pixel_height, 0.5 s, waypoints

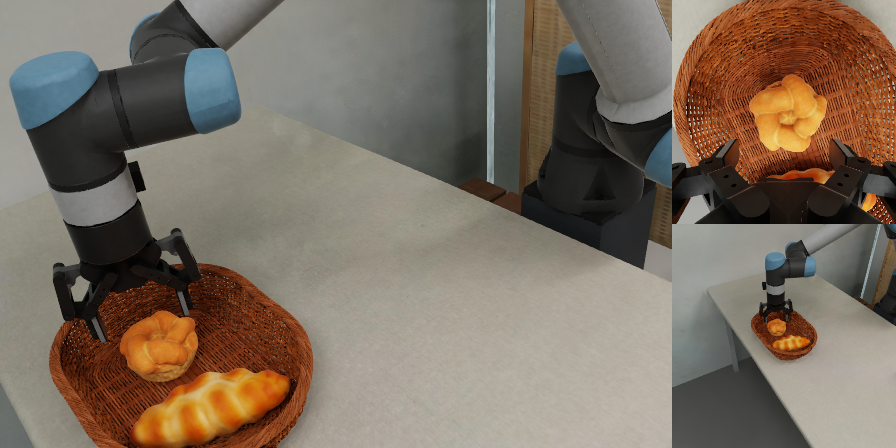R -277 481 563, 0 100 0, 94 0 34, 85. Camera 571, -7 56 83, 99 12 0

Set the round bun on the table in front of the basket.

R161349039500494499500
